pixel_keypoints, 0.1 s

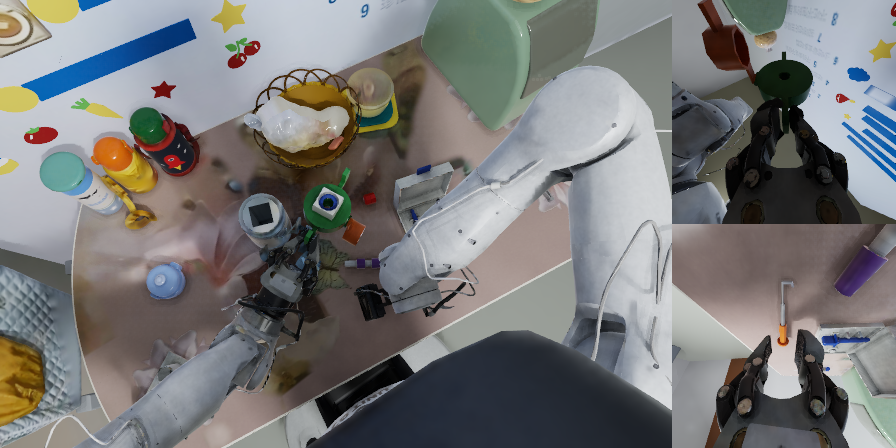R 180 120 866, 26 16 95, -30 -92 24, 33. L -44 21 704, 51 -86 1, -86 -50 7, 8. Camera 914, 0 -26 -97

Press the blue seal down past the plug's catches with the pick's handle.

R581582514589600513581569511 L440607500470514500480522500
